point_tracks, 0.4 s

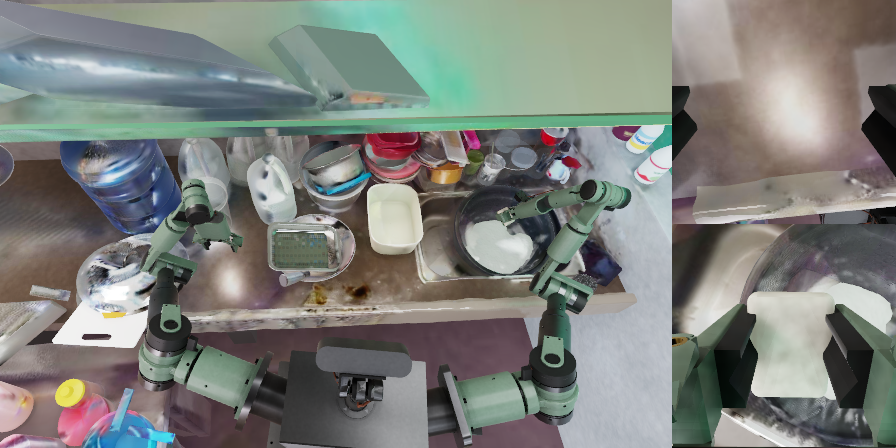R 553 -32 1323, -24 15 96, 87 -41 28, 31. L -367 79 1308, -2 51 86, 100 8 -2, 75. Camera 1449, 2 -52 -85
0: (531.3, 207.0, 1.208)
1: (499.7, 217.2, 1.315)
2: (511.3, 210.9, 1.330)
10: (213.4, 230.0, 1.205)
11: (236.8, 249.8, 1.307)
12: (207.5, 247.4, 1.309)

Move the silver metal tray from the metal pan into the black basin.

0: (531.4, 206.4, 1.206)
1: (500.0, 216.6, 1.314)
2: (511.0, 210.7, 1.328)
10: (229.0, 225.3, 1.207)
11: (254.1, 242.2, 1.311)
12: (225.4, 240.7, 1.319)
